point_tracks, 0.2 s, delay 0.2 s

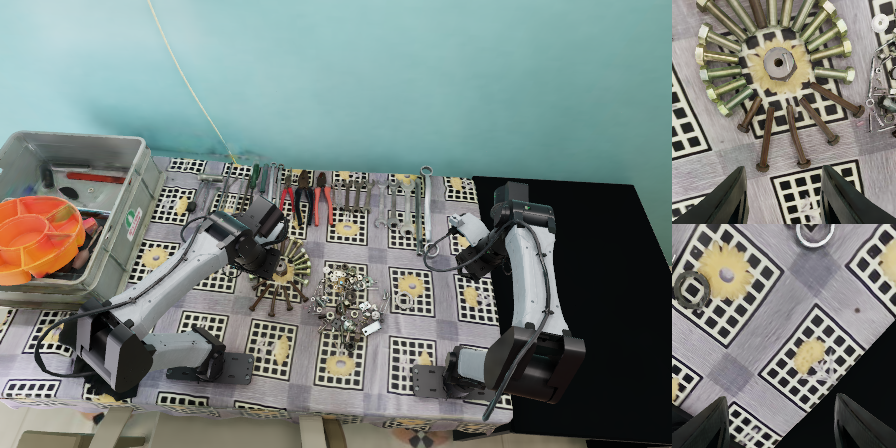R 307 94 879, -11 42 90, 82 -48 32, 57. L -169 101 907, 7 34 94, 94 29 -18, 41. Camera 977, 1 -53 -85
0: (496.7, 246.2, 0.771)
1: (459.0, 274.3, 0.867)
2: (482.9, 256.8, 0.892)
10: (249.4, 253.2, 0.794)
11: (275.5, 271.0, 0.902)
12: (252.2, 262.9, 0.912)

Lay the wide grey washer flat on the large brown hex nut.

0: (496.8, 246.2, 0.771)
1: (458.9, 274.3, 0.867)
2: (483.1, 256.7, 0.892)
10: (245.8, 261.6, 0.785)
11: (273.5, 274.7, 0.895)
12: (250.2, 266.6, 0.905)
